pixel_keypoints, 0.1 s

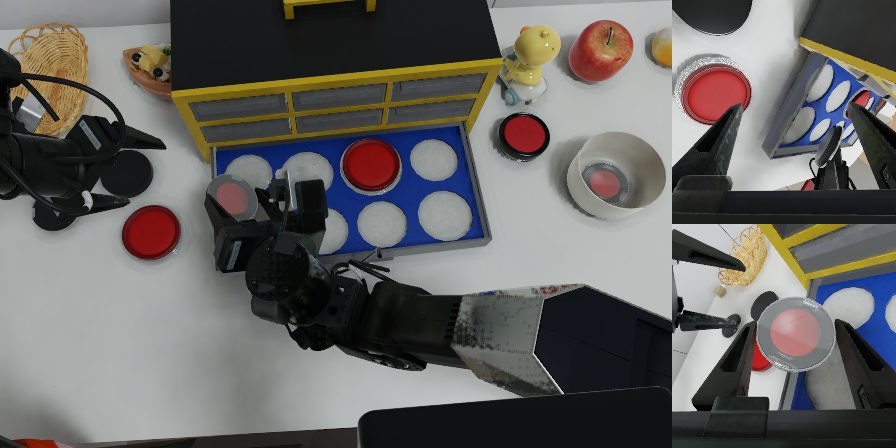R -112 -28 593, -56 -63 54, 76 -13 64, 60. L -230 -58 605, 48 -2 88, 62 -70 -36, 83. Camera 656, 0 -34 -94

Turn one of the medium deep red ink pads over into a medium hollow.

R467548501385476536436445497 L213412519326377536263445526
